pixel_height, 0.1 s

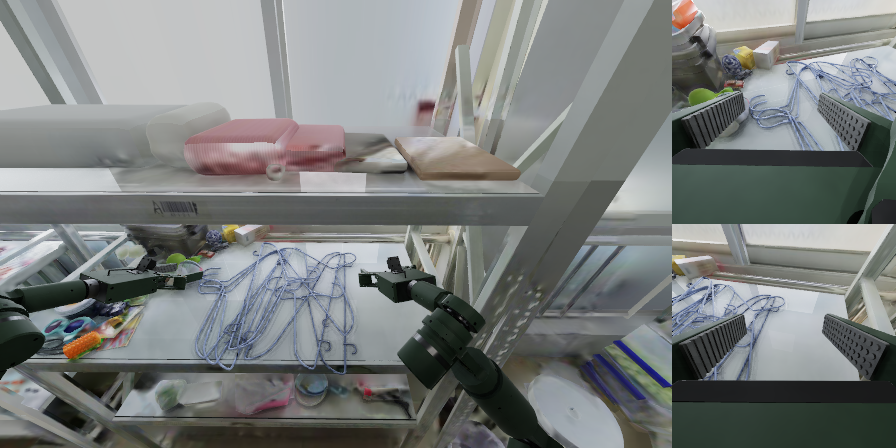R 121 476 477, -17 56 81, 98 0 21, 85. L -422 478 474, 27 56 78, 94 0 -33, 85. Base. Camera 622, 0 55 83, 100 0 0

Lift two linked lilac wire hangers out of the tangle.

L189271145500500500500 B510498500
